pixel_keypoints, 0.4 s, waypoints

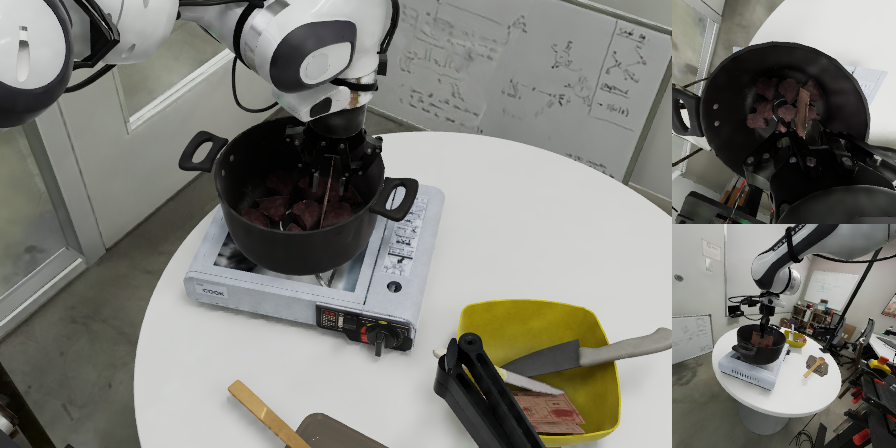R -10 -55 1106, -9 69 72, 99 13 0, 31. Camera 941, 0 -67 -74

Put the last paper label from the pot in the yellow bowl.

R500343499486438502500441501
